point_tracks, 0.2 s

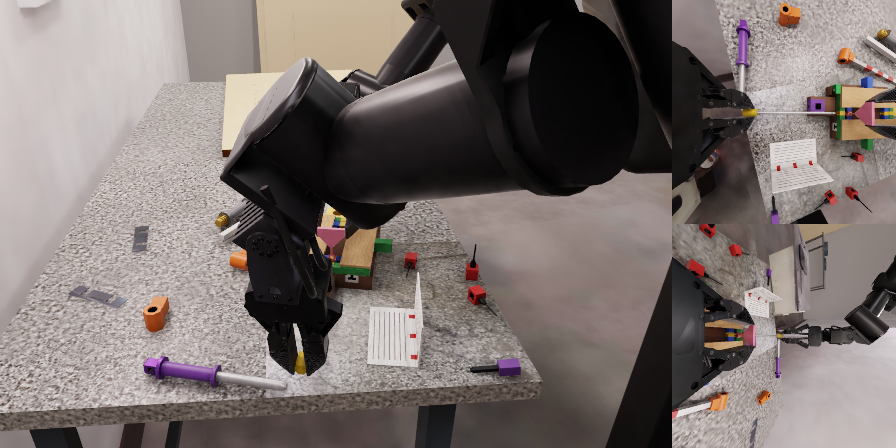R -5 5 837, -14 77 -63, -99 -7 14, 41. L -41 162 653, 4 72 69, 99 8 -13, 15. Camera 499, 0 -88 -48
0: (343.1, 171.9, 0.912)
1: (352.4, 228.9, 0.833)
2: (313.2, 226.1, 0.841)
10: (292.1, 296.9, 0.570)
11: (315.8, 361.6, 0.651)
12: (287.3, 358.4, 0.655)

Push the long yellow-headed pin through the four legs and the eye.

0: (343.2, 172.7, 0.913)
1: (339.3, 228.9, 0.837)
2: (326.4, 228.0, 0.839)
10: (292.2, 297.0, 0.570)
11: (309.9, 361.0, 0.652)
12: (293.4, 359.2, 0.654)
